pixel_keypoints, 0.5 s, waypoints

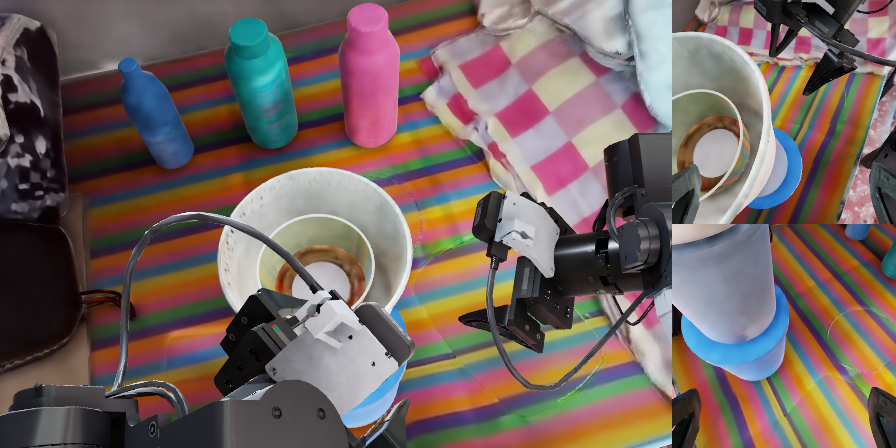R 151 55 624, -69 16 71, 27 -85 45, 97. L 11 104 457, 55 -22 81, 66 70 -26, 97. Camera 880, -7 -47 -88

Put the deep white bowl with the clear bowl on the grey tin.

R757559500634659498652504502 L381846473552808471442627478
